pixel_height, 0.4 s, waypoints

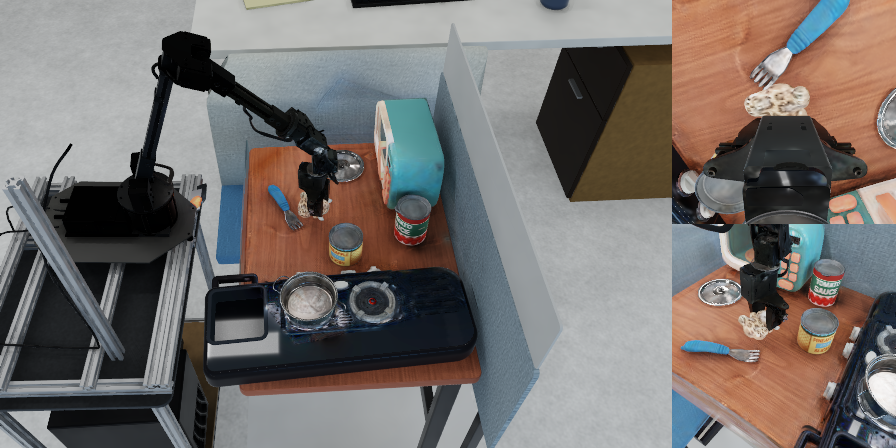R -29 891 773, 0 100 1, 26 -1 97, 33. Camera 949, 0 78 63, 100 -1 0

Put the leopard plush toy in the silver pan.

R321195093501504497467
